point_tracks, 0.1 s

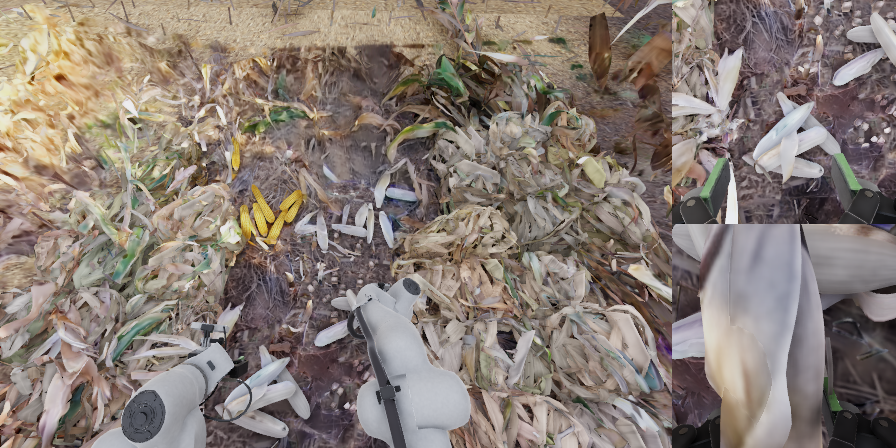R 149 405 1276, -30 59 75, 94 6 33, 65. L -293 355 818, 1 16 99, 100 6 -2, 90. Camera 1547, 0 -61 -79
0: (384.4, 311.6, 1.186)
1: (362.8, 323.1, 1.262)
2: (381.6, 322.2, 1.290)
10: (205.2, 373.1, 0.700)
11: (245.5, 360.5, 0.817)
12: (204.1, 357.6, 0.820)

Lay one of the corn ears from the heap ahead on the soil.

0: (381.1, 333.6, 1.129)
1: (364.7, 341.1, 1.221)
2: (375.5, 344.4, 1.224)
10: (205.2, 373.1, 0.700)
11: (245.6, 360.5, 0.817)
12: (204.0, 357.6, 0.820)
